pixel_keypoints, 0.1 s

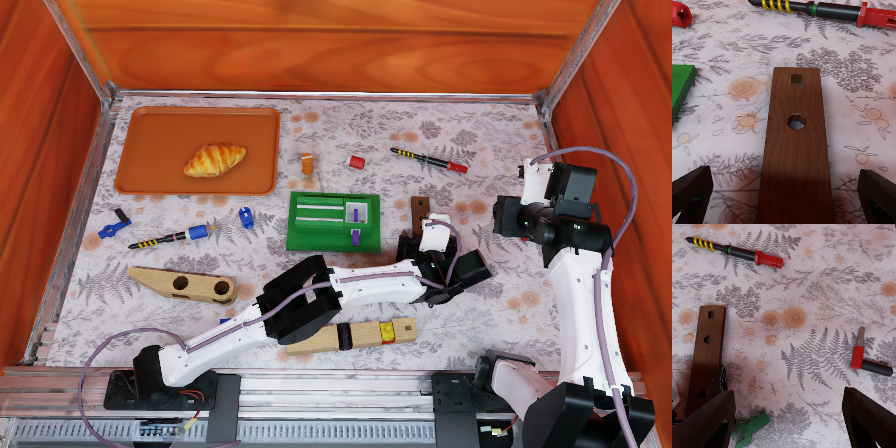R 331 -27 882, -2 -20 98, 100 3 3, 60. L 191 25 1042, 0 -54 84, 100 2 2, 76. Camera 957, 3 -48 -88

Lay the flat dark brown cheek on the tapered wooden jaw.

R704498500656478500696480500 L596568517610521516564518517
